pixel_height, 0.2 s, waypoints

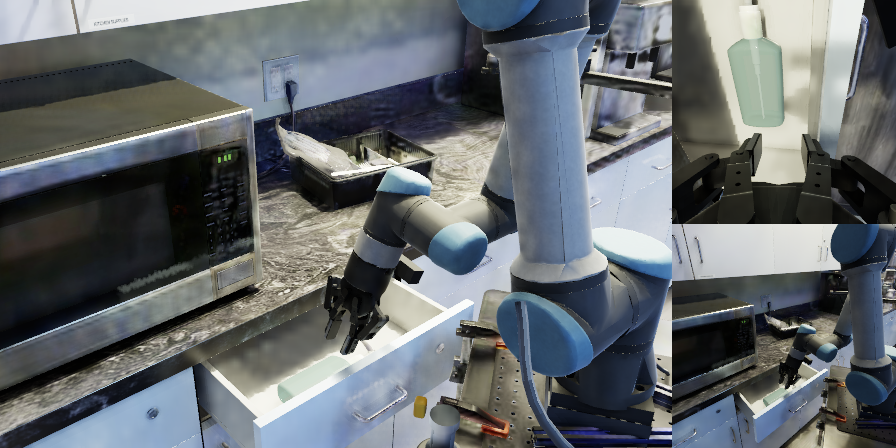R 8 681 894, -35 93 -13, 61 12 -79, 36. Camera 866, 0 46 89, 100 0 0

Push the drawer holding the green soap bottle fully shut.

R343341187509503499501
